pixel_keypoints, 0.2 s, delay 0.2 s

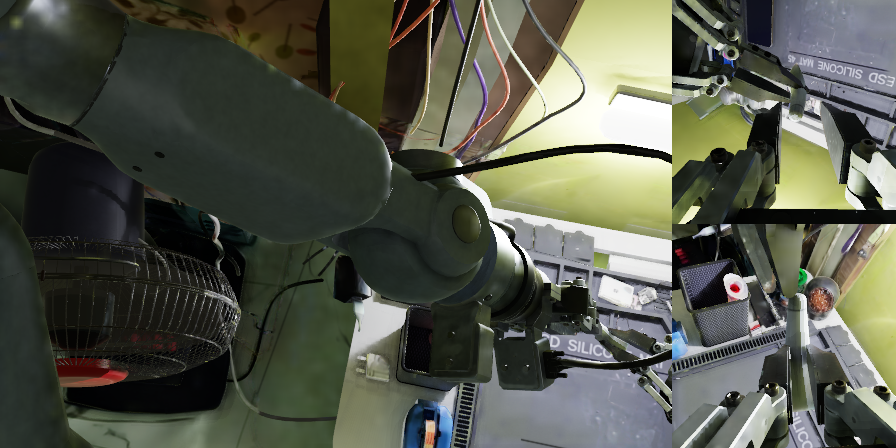R 279 117 793, -57 -31 76, 55 -83 7, 11. L 244 104 759, 64 32 70, -76 11 64, 25. Camera 974, 0 -34 -94

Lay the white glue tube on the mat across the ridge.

R869752500764681500774657500 L690559509723639499770634496
